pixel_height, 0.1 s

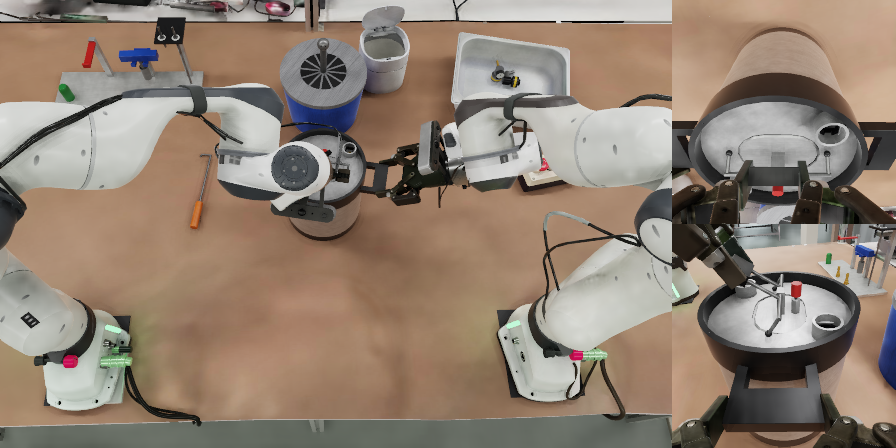R 120 1060 611, -84 52 12, 14 0 99, 77. L -18 992 587, 8 87 49, -99 0 15, 41. Camera 1250, 2 91 42, 100 -2 0

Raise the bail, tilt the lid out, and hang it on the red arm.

R380179190500500500460 L320167270477500504459
